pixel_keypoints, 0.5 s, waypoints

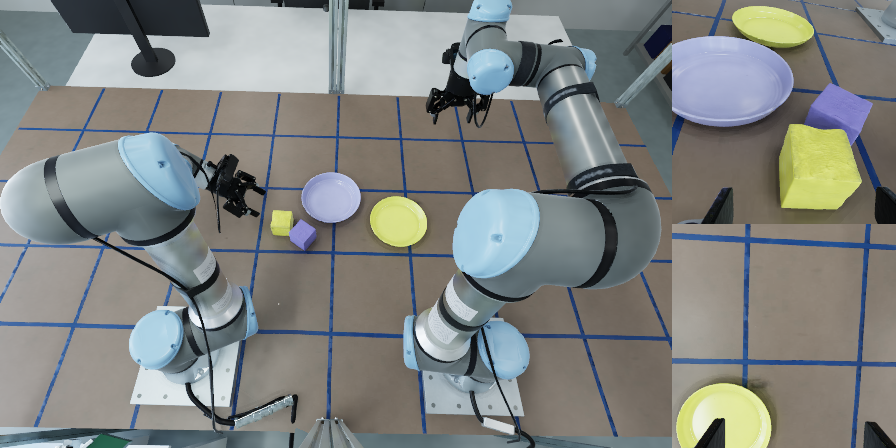R 314 -279 932, 5 48 87, 100 -1 -6, 88. L -228 -61 1052, 78 44 45, -9 79 -61, 88. Camera 996, 2 -47 -88

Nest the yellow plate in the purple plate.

R636400653596439587621446642 L386463487422507496427461481
